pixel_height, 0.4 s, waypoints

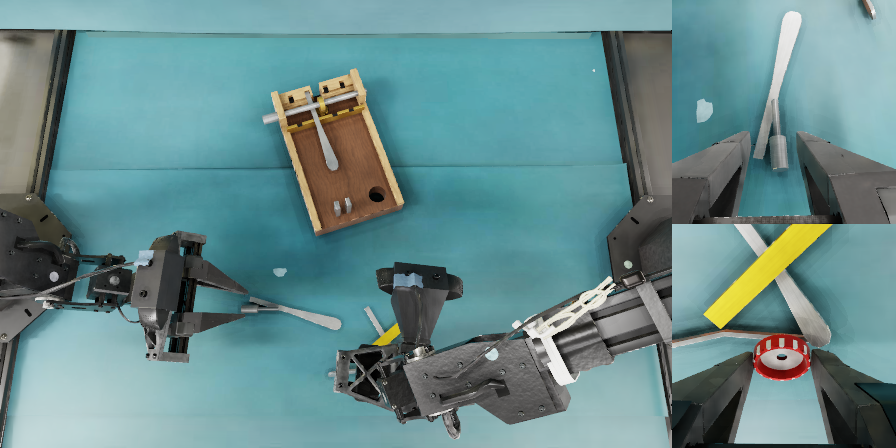R 67 655 -8, -7 100 1, 99 7 -10, 28. L -128 640 83, 82 58 -6, -6 0 -100, 24. Camera 685, 0 96 28, 100 0 0

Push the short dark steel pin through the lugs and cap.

R382339053511456535472 L238303045500500500501
